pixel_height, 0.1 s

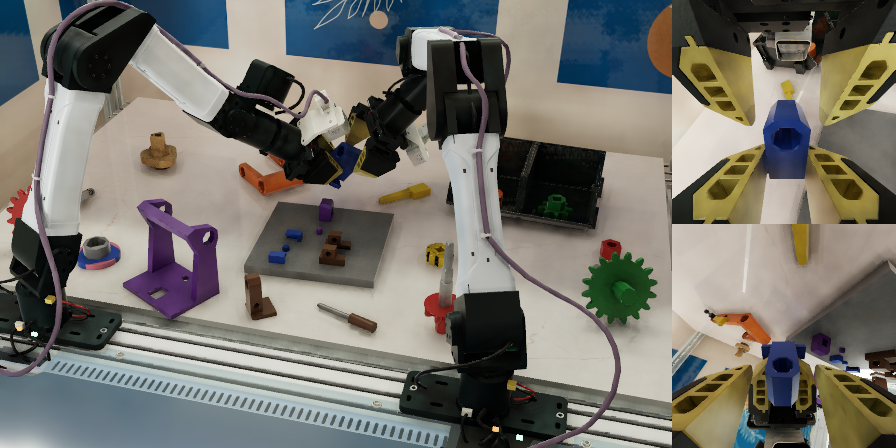R 32 652 1287, -62 77 12, 19 30 -93, 62. L -3 668 1285, 76 56 34, 19 30 -93, 30. Camera 756, 0 52 85, 100 0 0

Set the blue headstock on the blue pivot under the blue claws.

R356154106500500500499 L335163091500500500470
